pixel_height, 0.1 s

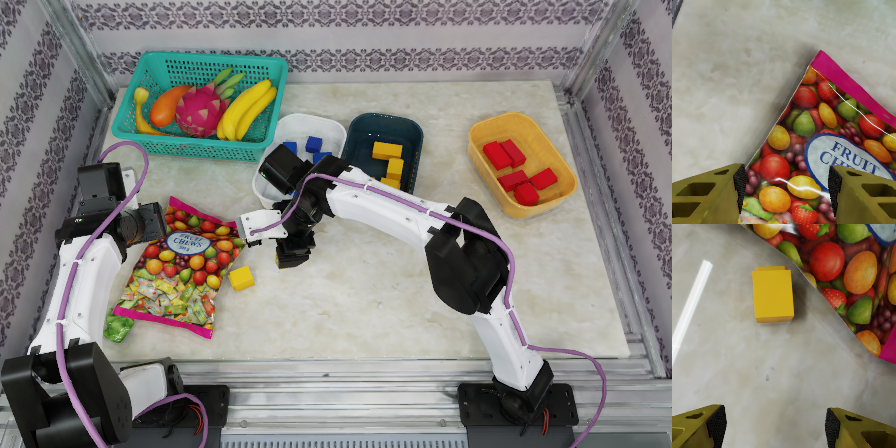R -121 854 436, -46 89 -7, -32 -9 94, 49. L -369 811 465, -14 83 54, 97 0 26, 43. Camera 953, -1 87 49, 100 1 0

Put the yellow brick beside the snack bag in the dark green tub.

R256257083497488504499 L135224142499502500501
